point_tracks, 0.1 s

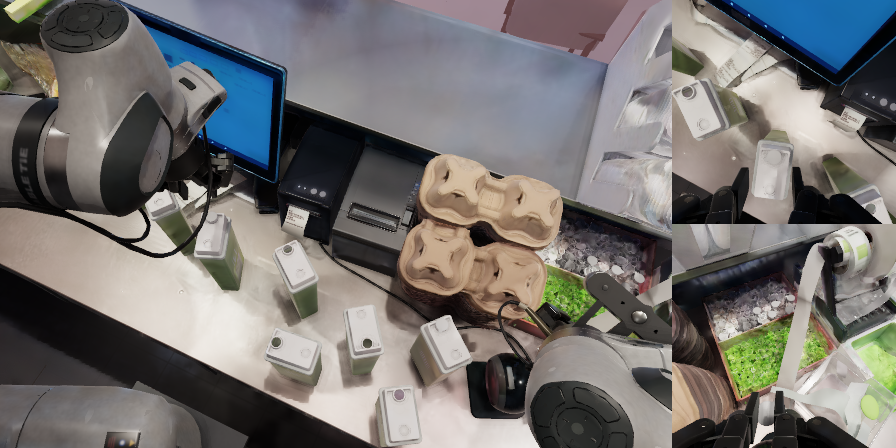R 345 156 663, 47 1 88, 64 68 -35, 17. L -208 -50 714, -1 32 95, 100 -7 3, 40. Camera 906, 0 -45 -89
0: (579.8, 355.2, 0.556)
1: (569.8, 324.8, 0.669)
2: (591.4, 344.8, 0.656)
10: (173.9, 154.6, 0.600)
11: (218.8, 189.6, 0.715)
12: (178.8, 192.2, 0.712)

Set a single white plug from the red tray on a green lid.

0: (533.8, 373.8, 0.527)
1: (534.6, 343.2, 0.637)
2: (546.5, 354.5, 0.631)
10: (173.8, 154.5, 0.600)
11: (218.7, 189.5, 0.715)
12: (178.8, 192.1, 0.713)
